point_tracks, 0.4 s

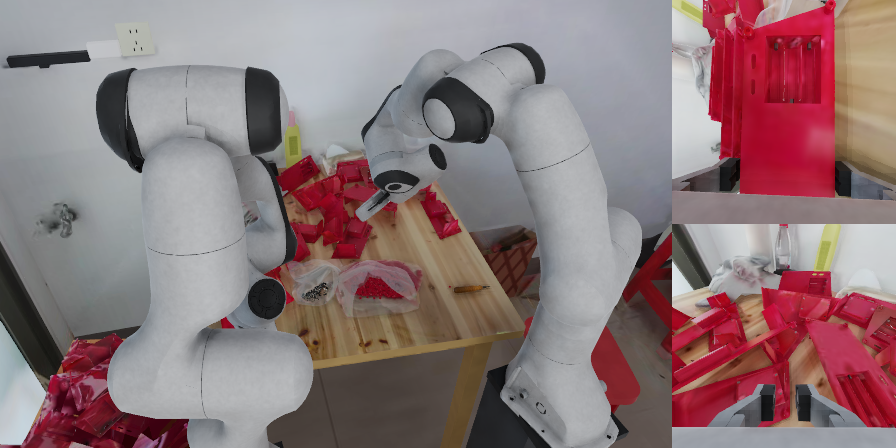R 94 -51 1375, -52 38 77, 58 -50 64, 17. L -226 198 1109, -38 24 89, 44 90 -6, 77. Camera 887, 0 -79 -62
0: (396.0, 186.9, 1.283)
1: (366.1, 209.0, 1.363)
2: (373.2, 202.7, 1.387)
10: (247.0, 307.1, 1.002)
11: (244.7, 331.7, 1.106)
12: (226.1, 292.4, 1.112)

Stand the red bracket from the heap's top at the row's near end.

0: (387.1, 194.6, 1.313)
1: (358.5, 215.6, 1.394)
2: (365.9, 209.1, 1.418)
10: (248.5, 308.7, 0.998)
11: (246.0, 333.3, 1.103)
12: (227.3, 293.6, 1.108)
